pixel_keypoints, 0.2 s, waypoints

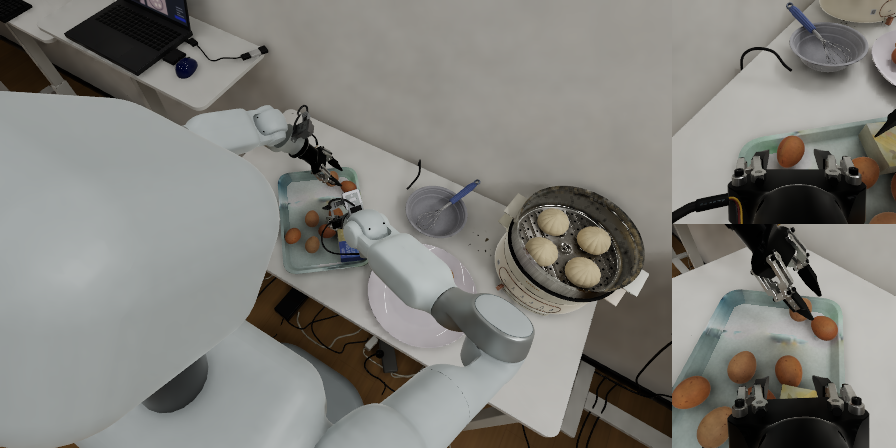R 12 -25 1168, -20 -14 97, 95 -27 16, 57. L 12 -148 1231, 65 40 65, -3 86 -50, 59. Camera 1071, 0 -50 -87

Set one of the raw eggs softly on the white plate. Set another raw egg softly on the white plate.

R513494502490491501517480502 L478402503504448501504414505
